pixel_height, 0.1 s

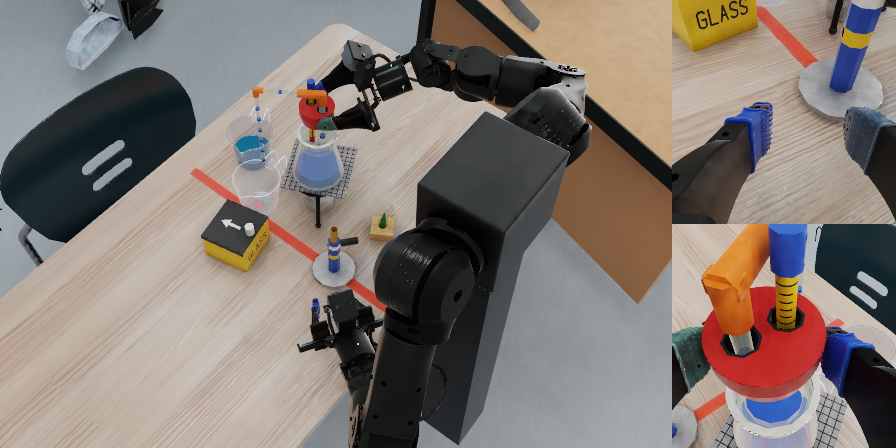R -22 936 872, -91 36 -22, -23 -1 97, 62. L -4 1147 614, -32 30 90, 94 -2 34, 41. Camera 1206, 1 83 56, 100 -1 0

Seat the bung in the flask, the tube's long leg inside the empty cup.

R318106280500500504460 L327306059498497500501
